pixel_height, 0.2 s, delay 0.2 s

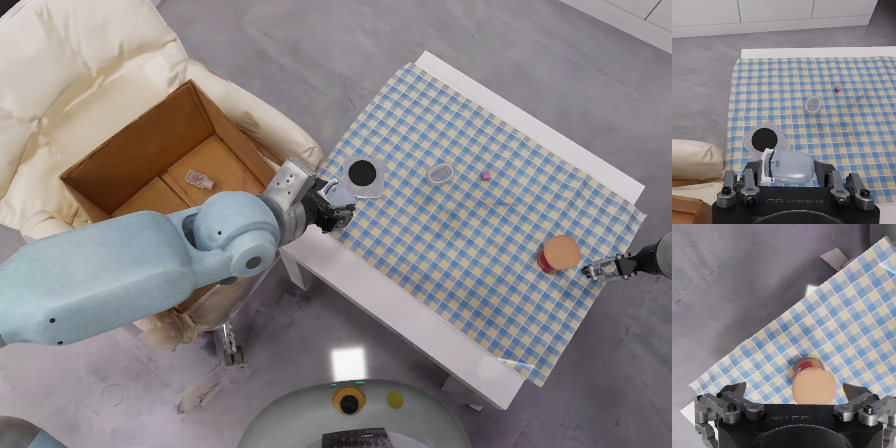R 474 925 202, -4 99 16, -96 1 -27, 103. L 6 841 298, 41 80 44, 75 -2 -66, 56. Camera 1075, 0 96 28, 100 0 0

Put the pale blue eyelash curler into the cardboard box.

R609263150 L301189241498488501459
